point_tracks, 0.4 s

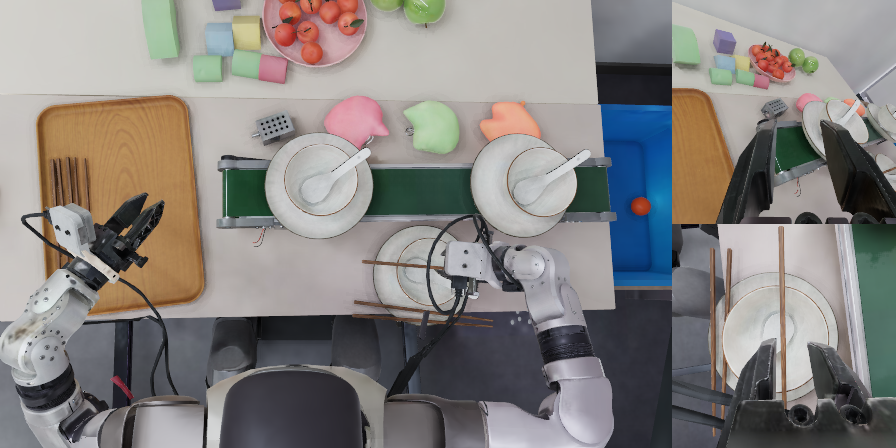R 176 65 821, -57 6 82, 10 -98 14, 21. L -253 -28 700, 51 -76 40, 83 30 -47, 30. Camera 934, 8 -12 -99
0: (510.8, 265.3, 0.723)
1: (445.9, 278.0, 0.818)
2: (447.7, 252.2, 0.824)
10: (87.6, 274.6, 0.652)
11: (161.9, 208.9, 0.688)
12: (137.7, 198.4, 0.711)

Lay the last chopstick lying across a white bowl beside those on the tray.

0: (509.8, 267.0, 0.732)
1: (446.9, 280.1, 0.829)
2: (448.3, 253.7, 0.835)
10: (89.1, 274.8, 0.648)
11: (164.4, 208.9, 0.679)
12: (140.7, 197.2, 0.703)
